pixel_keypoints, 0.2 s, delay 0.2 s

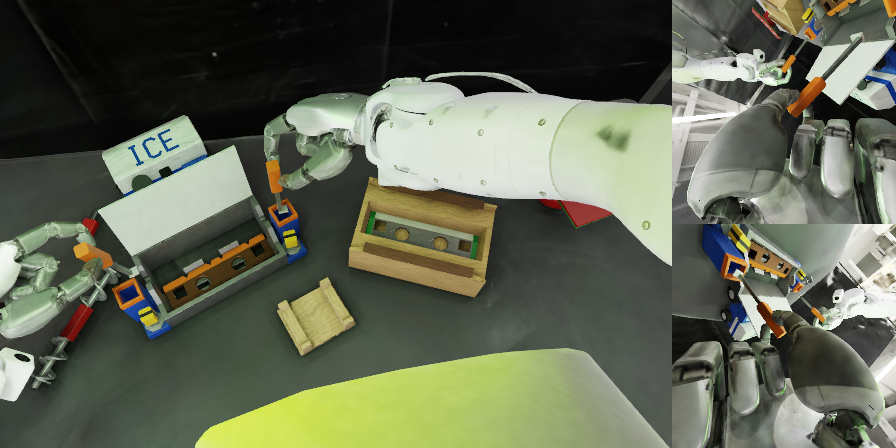R -76 -67 708, -55 57 61, 39 82 -42, 14, tips -43 -83 196, -42 -103 195, -25 -78 96, -5 -80 91, 14 -87 81. L -288 35 633, 77 -24 59, -49 -81 31, 13, tips -43 83 193, -43 105 193, -26 76 99, -5 79 94, 13 84 83. Camera 784, 0 -44 -90

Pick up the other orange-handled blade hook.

R493345527443427520448444529i500500500r500500500 L145590500256533497262554504t500500500i500500500r500500500
